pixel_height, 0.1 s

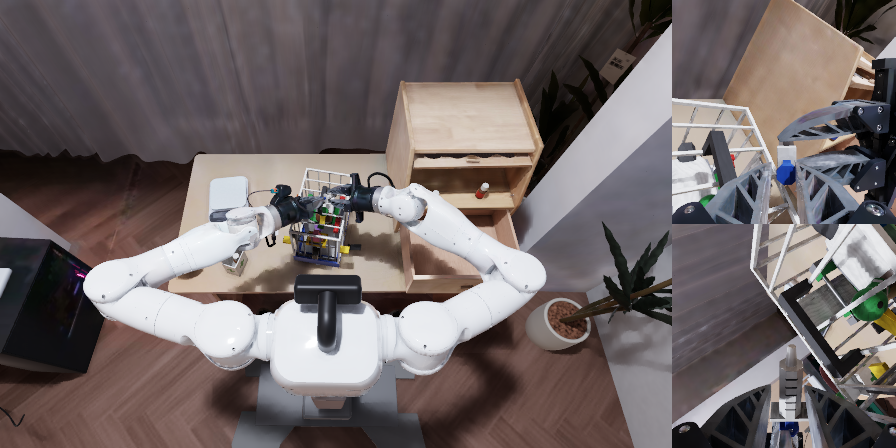R -3 972 621, -82 42 39, 11 78 -61, 22. L -39 966 602, 76 33 56, 65 -52 -56, 13. Camera 1274, 1 88 48, 100 -1 0

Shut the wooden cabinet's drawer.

R336199306499501501506 L319201308500500500487
